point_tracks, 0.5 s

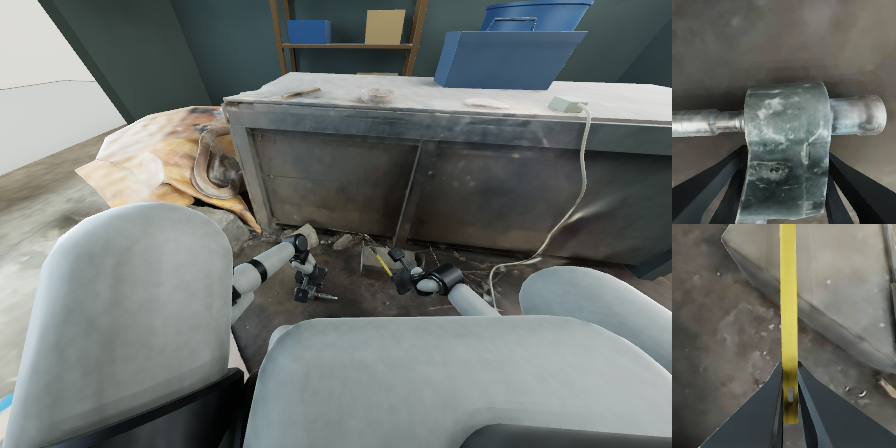R 213 204 693, -26 29 92, 87 -34 36, 10. L -95 245 759, 1 71 71, -97 -17 18, 56. Base. Camera 738, 0 -70 -71
0: (414.9, 278.6, 0.583)
1: (390.7, 281.2, 0.688)
2: (396.8, 277.6, 0.698)
10: (309.4, 268.7, 0.674)
11: (303.7, 282.7, 0.766)
12: (321.5, 286.9, 0.752)
base: (0.000, 0.000, 0.000)

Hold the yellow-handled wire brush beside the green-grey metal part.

0: (394.8, 278.4, 0.585)
1: (372.1, 280.6, 0.688)
2: (375.8, 277.6, 0.697)
10: (309.0, 268.4, 0.675)
11: (308.1, 283.3, 0.763)
12: (316.3, 285.3, 0.757)
